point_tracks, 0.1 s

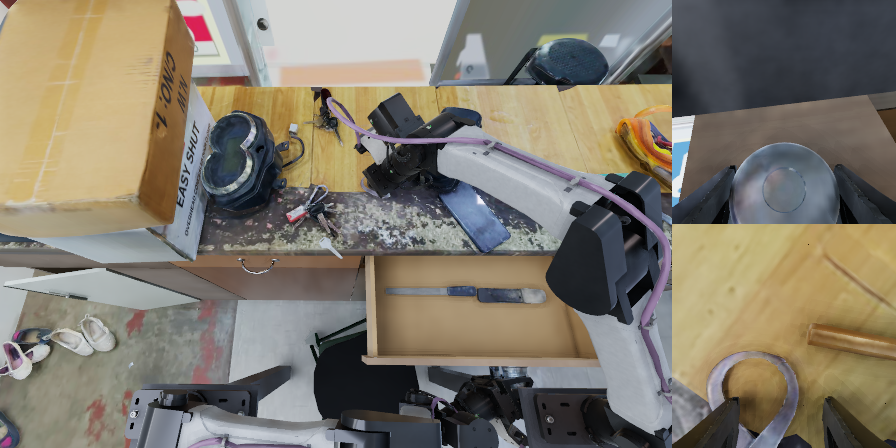R 98 -101 682, -20 9 98, 79 -57 21, 43. L 376 326 623, 90 -34 27, -14 37 92, 49. Camera 797, -1 -37 -93
0: (401.0, 164.4, 0.565)
1: (368.8, 187.1, 0.675)
2: (389.8, 172.1, 0.689)
10: (472.1, 410.6, 0.591)
11: (506.1, 379.4, 0.655)
12: (529.3, 383.2, 0.591)

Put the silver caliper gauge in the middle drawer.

0: (396.6, 158.0, 0.546)
1: (358.5, 184.5, 0.653)
2: (389.2, 162.9, 0.672)
10: (473.2, 411.6, 0.588)
11: (509.9, 380.9, 0.644)
12: (527.0, 383.8, 0.598)
